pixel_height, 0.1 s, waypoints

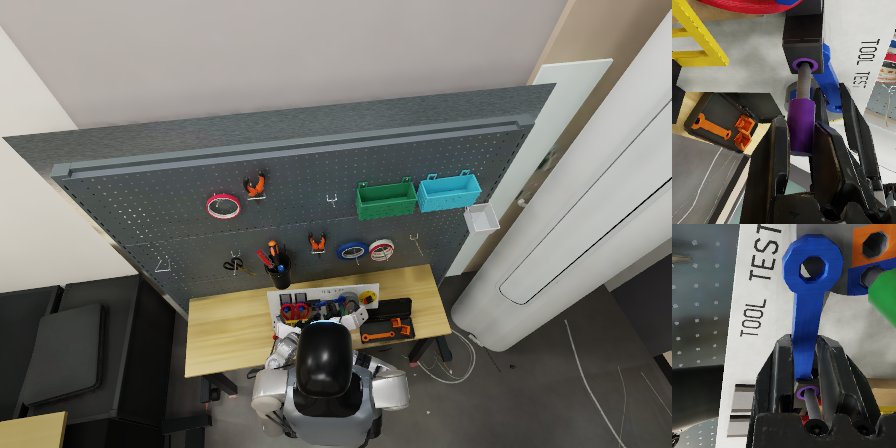R -16 1124 446, -15 54 83, 26 83 -49, 14. L -55 1123 399, 50 49 71, 31 -87 39, 16. Camera 1328, 0 82 57, 100 0 0

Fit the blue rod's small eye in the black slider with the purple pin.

R330306197501500501486 L318318205501499500484
